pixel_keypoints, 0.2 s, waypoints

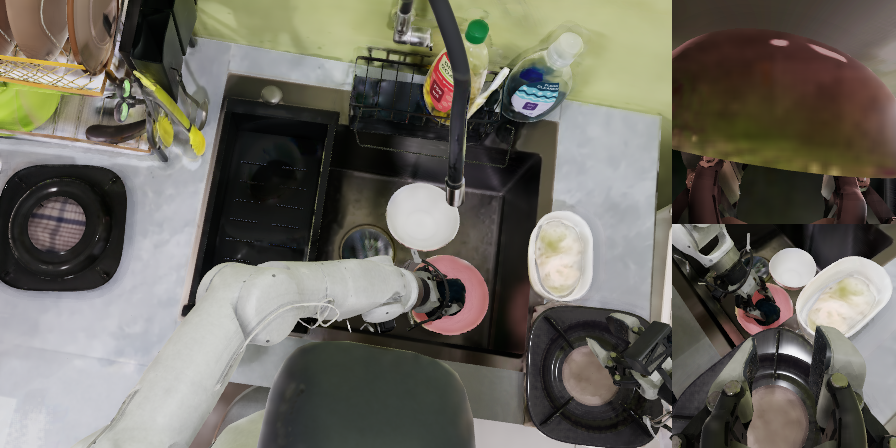R 398 162 1005, -61 -50 62, 72 -68 17, 40. L 219 139 1337, 60 12 79, -24 -92 31, 54. Camera 1166, 0 -23 -97

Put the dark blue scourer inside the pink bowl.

R835737499750681501775642499 L578600500604585498612623502
